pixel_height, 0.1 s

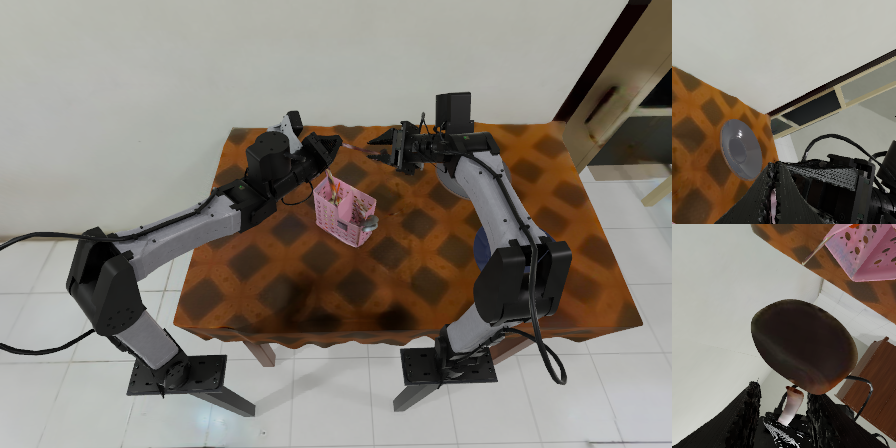R 81 552 563, -81 43 41, -10 58 -81, 29. L 0 519 555, 66 8 75, 42 -87 -27, 3. Camera 870, 0 83 55, 100 0 0

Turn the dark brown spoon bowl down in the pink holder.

R374151319500500499501 L337140355500501499497
